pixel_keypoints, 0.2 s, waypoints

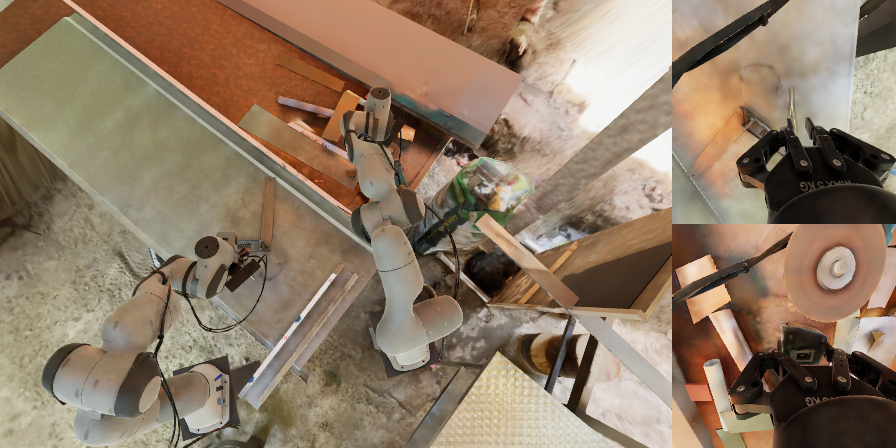R 149 -339 1609, -1 33 94, -56 78 -28, 69. L -359 158 1379, 1 28 96, -73 66 -18, 28. Camera 1450, 0 -27 -96

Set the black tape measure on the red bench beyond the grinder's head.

R536361509537378504531390512 L399556529402570527412558527
